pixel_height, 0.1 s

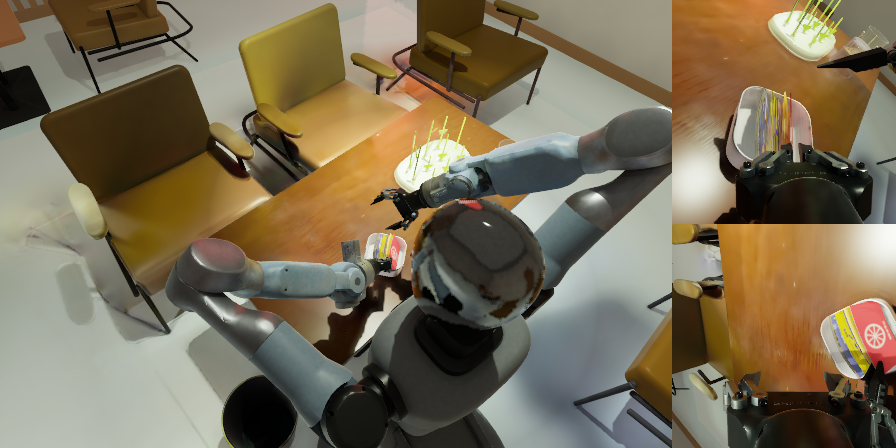R 133 905 721, -61 76 23, 55 61 -57, 80. L 169 1026 653, 49 62 61, 85 -48 -19, 11. Camera 1098, 1 79 61, 100 -1 0

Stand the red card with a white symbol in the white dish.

R379216193500500500501 L389259073500500500506
